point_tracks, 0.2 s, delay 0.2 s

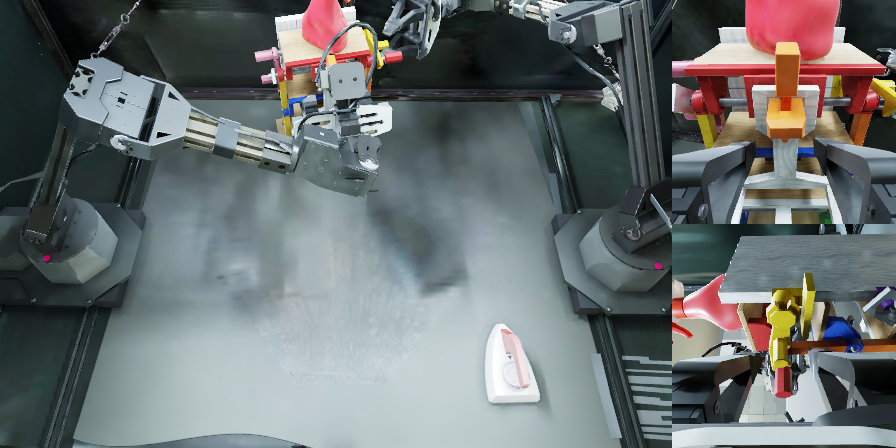R 88 -313 873, -74 56 -36, 2 55 84, 39. L -10 -215 840, -20 -70 68, 98 -18 11, 46. Camera 810, -1 -54 -84
0: (434.2, 13.7, 0.916)
1: (388.4, 27.7, 0.848)
2: (386.1, 56.7, 0.897)
10: (345.6, 137.2, 0.759)
11: (349.5, 91.7, 0.844)
12: (310.4, 97.7, 0.837)

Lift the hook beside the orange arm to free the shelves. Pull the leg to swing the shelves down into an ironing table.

0: (431.5, 14.3, 0.908)
1: (385.3, 28.9, 0.841)
2: (383.1, 58.0, 0.890)
10: (344.8, 135.5, 0.763)
11: (348.8, 90.5, 0.849)
12: (310.3, 96.3, 0.842)
